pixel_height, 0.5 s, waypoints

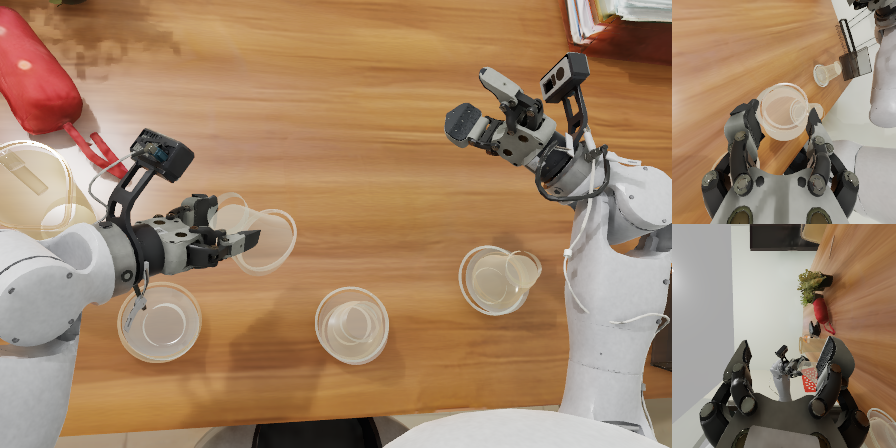R 271 572 359, -82 0 57, 0 100 0, 96. L -6 653 193, 74 53 41, 67 -57 -48, 60. Camera 864, 18 94 30, 98 -18 0

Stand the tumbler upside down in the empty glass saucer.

R465095291500500500499 L162304157522525558470
